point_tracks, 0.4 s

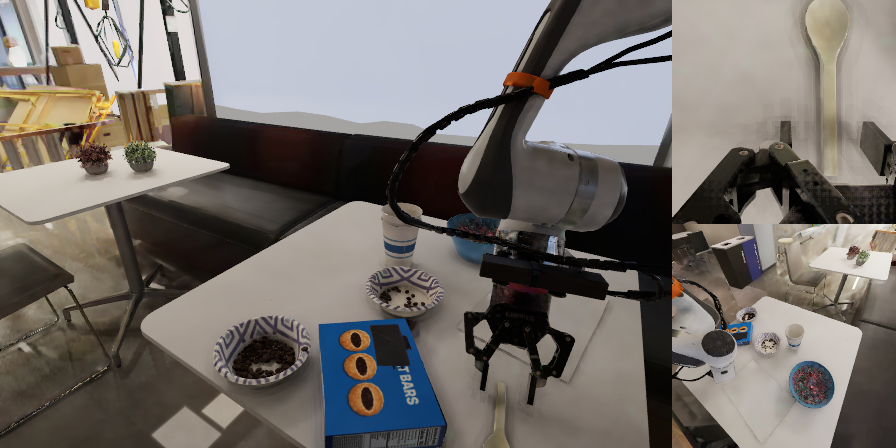R 237 230 515, -20 98 -8, -91 -15 38, 55. Camera 444, -1 -91 -42
0: (519.4, 303.7, 0.525)
1: (536.2, 398.4, 0.501)
2: (477.6, 381.1, 0.529)

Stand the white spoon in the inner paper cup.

0: (515.5, 305.2, 0.528)
1: (532.4, 399.5, 0.503)
2: (473.7, 382.1, 0.532)
